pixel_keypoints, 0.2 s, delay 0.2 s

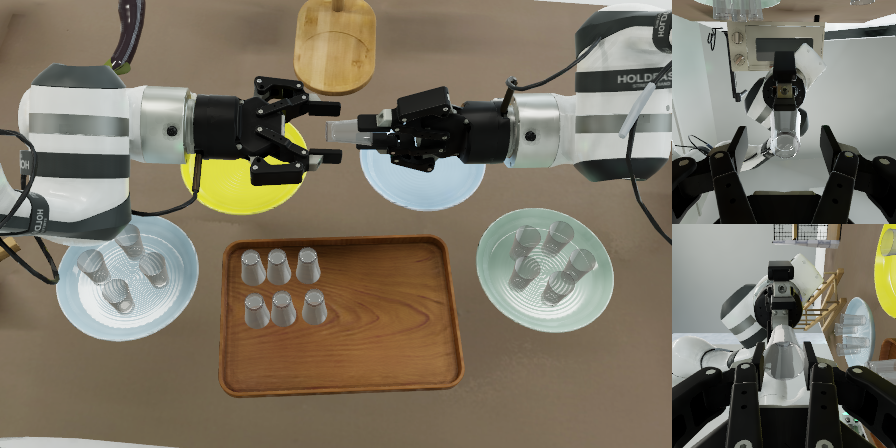R 36 -108 813, -100 1 -4, -3 49 87, 33. L 0 -108 811, 100 3 9, -2 -88 48, 67. Camera 850, 2 -49 -87

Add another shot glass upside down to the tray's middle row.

R630364500531356518530372483 L403364510503318503505411500
